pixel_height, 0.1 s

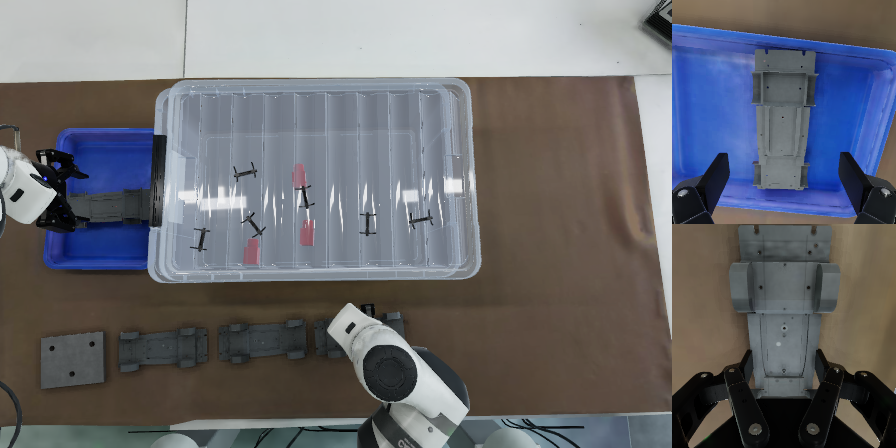R 67 834 -127, 0 100 -1, -10 1 100, 68. L -515 726 155, 3 100 1, 11 0 -99, 87. Camera 858, 0 99 14, 100 0 0

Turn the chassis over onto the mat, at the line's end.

R368332011501502500460 L089197122499502503501
